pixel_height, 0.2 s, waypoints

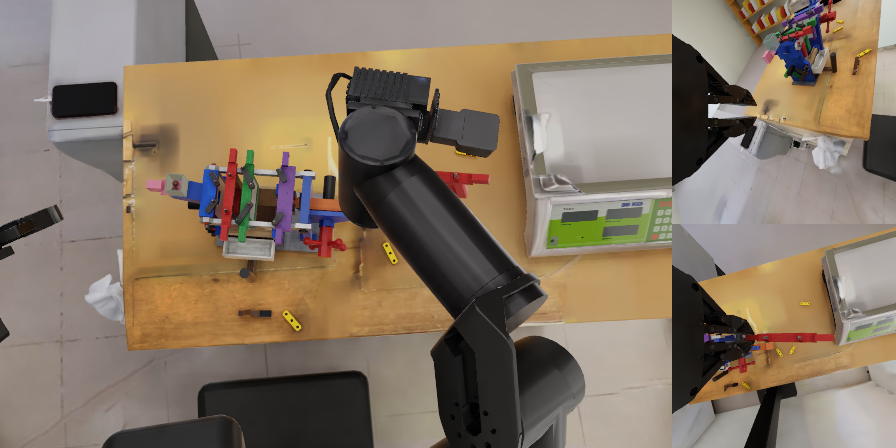R 74 846 264, 4 100 -3, -18 -2 -98, 10. L -453 893 204, 28 82 51, -90 41 -17, 20. Camera 1113, 0 98 21, 100 0 0

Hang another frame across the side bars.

R381172272499494501490 L048217220500501501501
